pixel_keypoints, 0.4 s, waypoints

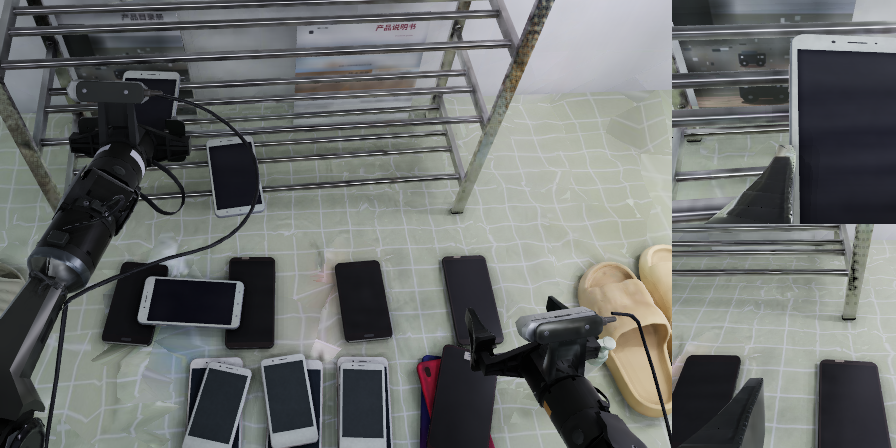R 222 112 788, -19 -56 80, 98 -12 15, 100. L -256 -135 839, -5 -51 86, 100 2 7, 78. Camera 903, 6 -53 -84

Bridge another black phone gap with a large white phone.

R729747497640642500734628496 L288407501340350500278348501
